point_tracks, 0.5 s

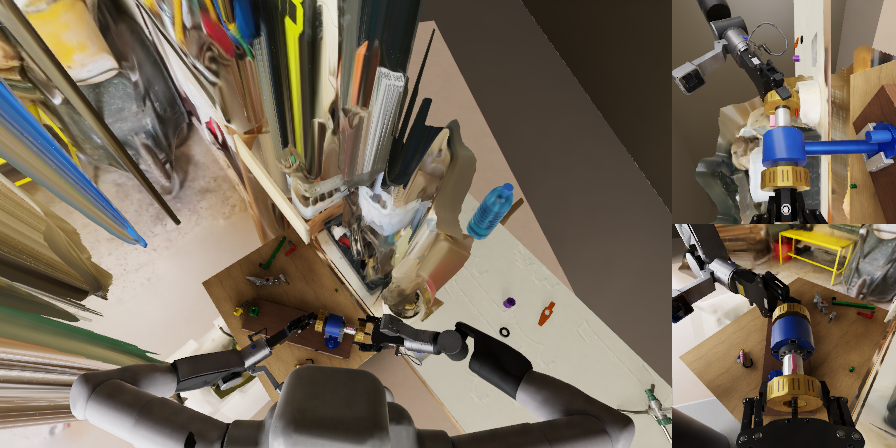R 69 302 1092, -85 3 53, 27 -85 46, 58. L -70 268 1106, 84 -47 27, -1 48 88, 24. Camera 1202, 1 -47 -88
0: (400.8, 337.6, 1.028)
1: (357.3, 345.9, 1.073)
2: (363.9, 318.7, 1.110)
10: (274.0, 342.0, 1.074)
11: (311.7, 320.6, 1.125)
12: (311.1, 316.5, 1.087)

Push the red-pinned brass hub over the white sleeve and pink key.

0: (397.3, 336.6, 1.029)
1: (355.9, 337.5, 1.084)
2: (359.0, 324.8, 1.101)
10: (274.0, 341.9, 1.074)
11: (311.5, 319.5, 1.115)
12: (311.2, 317.6, 1.097)
